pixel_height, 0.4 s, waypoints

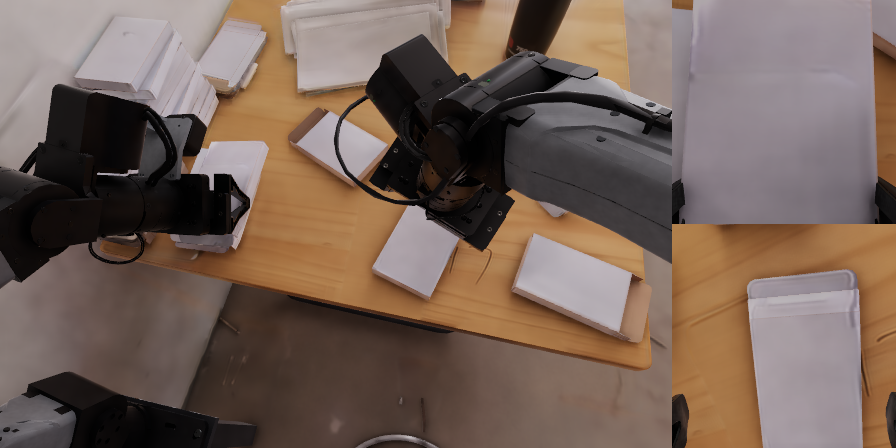R 78 446 256, 1 95 32, 81 18 -56, 97. L -204 438 267, 25 83 50, 97 -18 -18, 86. Camera 546, -9 88 46, 100 10 0

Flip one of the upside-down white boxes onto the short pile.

R427217069489493484501 L198193099499501520498
